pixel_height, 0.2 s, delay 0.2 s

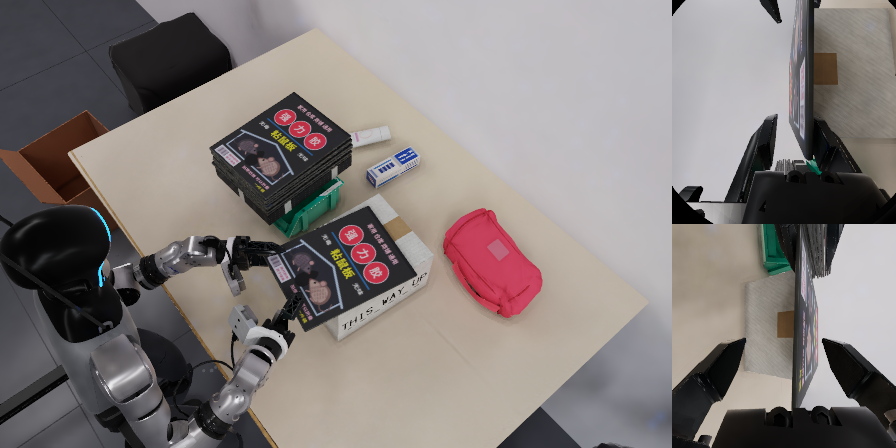R -81 1027 478, 33 37 87, 37 -90 24, 82. L -107 1007 588, 100 1 -4, -1 100 1, 33. Camera 1151, 0 84 55, 100 0 0

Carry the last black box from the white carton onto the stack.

R302313140517498475451 L276256140500501500501
